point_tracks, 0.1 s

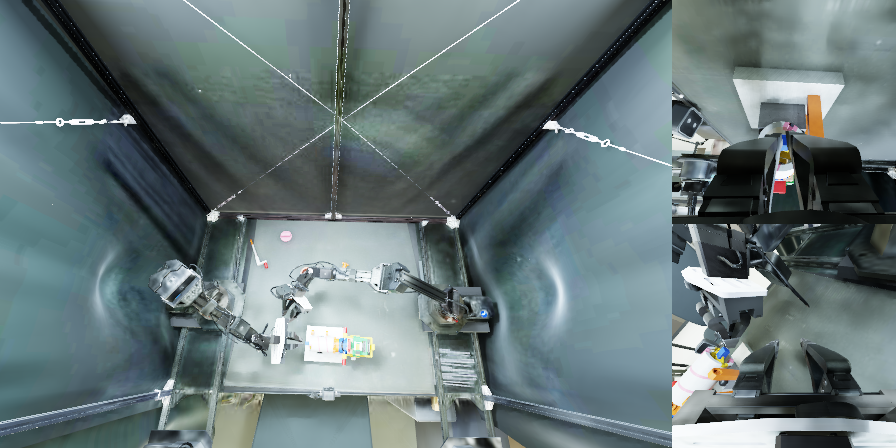R -192 366 1120, -50 86 12, -61 -45 65, 32. L -132 450 1063, 64 36 68, 1 -89 46, 2. Camera 1252, 3 -43 -90
0: (302.7, 290.7, 1.106)
1: (291.3, 319.9, 1.103)
2: (284.8, 311.3, 1.137)
10: (276.2, 340.1, 0.982)
11: (301.3, 339.5, 1.068)
12: (300.9, 345.8, 1.058)

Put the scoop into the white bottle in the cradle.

0: (302.7, 290.7, 1.106)
1: (291.4, 320.0, 1.103)
2: (284.7, 311.3, 1.137)
10: (273.6, 340.5, 0.989)
11: (300.0, 340.0, 1.070)
12: (299.5, 345.7, 1.061)
